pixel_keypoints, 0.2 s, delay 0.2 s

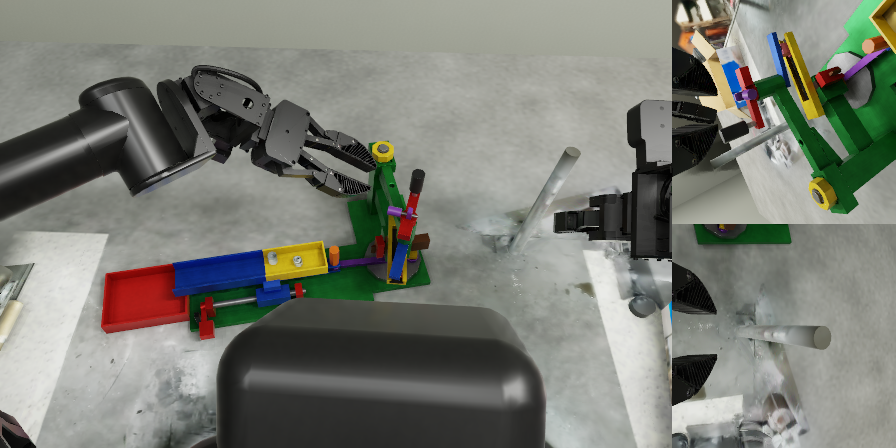R 346 1 766, -2 5 100, 100 5 1, 36. L 37 -67 750, 84 35 41, 25 -93 27, 26. Camera 833, 0 -59 -81

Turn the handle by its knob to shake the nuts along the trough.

R785493500718500500759502500 L481367492556381503557426490
